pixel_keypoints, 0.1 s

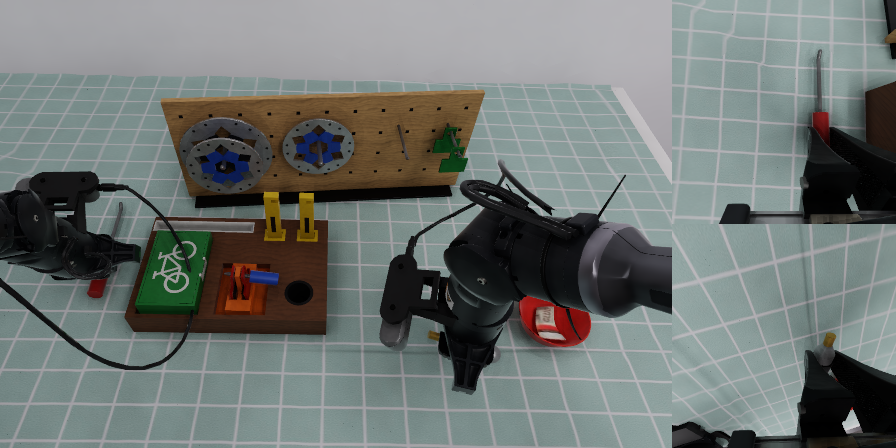R 142 136 547, 6 53 84, 25 -83 51, 25. L -314 51 633, -5 22 97, 100 -2 5, 18. Camera 551, 3 -63 -78

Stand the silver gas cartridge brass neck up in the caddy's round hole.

R635612473596665506600641480 L220534500275556499260558501
